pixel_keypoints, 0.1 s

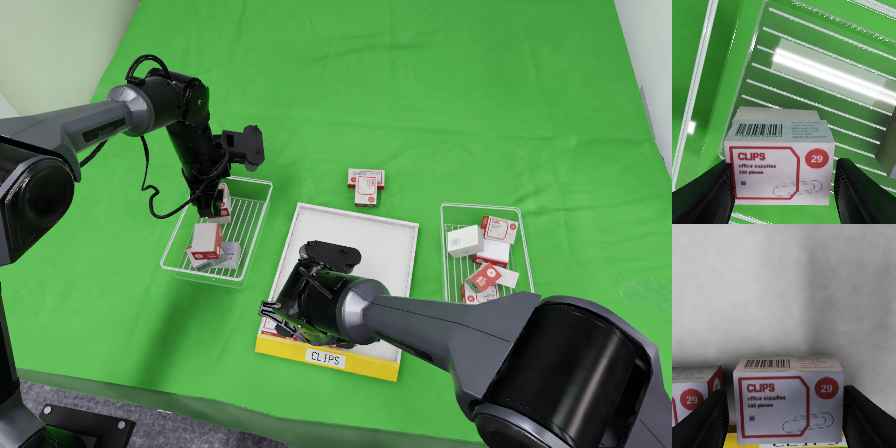R -18 154 670, 3 36 93, 98 19 -11, 58. L -205 -48 768, -1 52 86, 17 85 -51, 50. Camera 689, 0 -52 -85

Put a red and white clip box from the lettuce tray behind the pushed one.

R481628470462643475511660475 L358375474378471479376425475
